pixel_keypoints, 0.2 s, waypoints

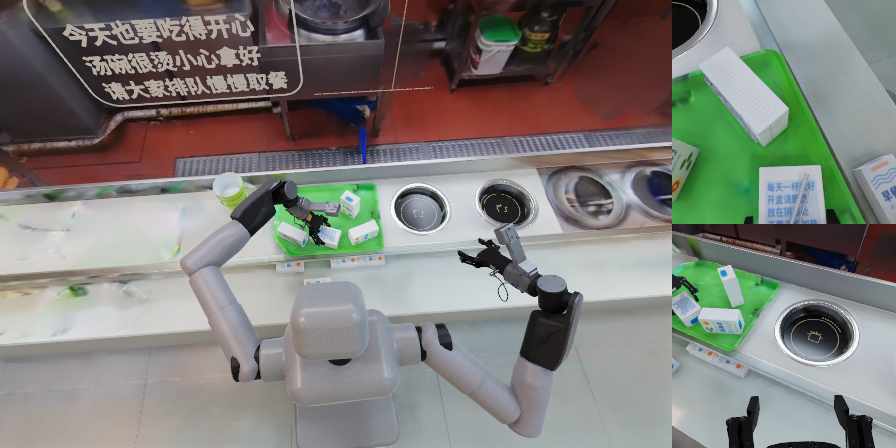R 401 72 1040, -40 -35 85, 87 -43 23, 70. L -41 35 1299, 49 52 70, -28 86 -44, 70. Camera 1322, -2 -46 -89

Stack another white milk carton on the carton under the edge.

L472490503487528507492504500
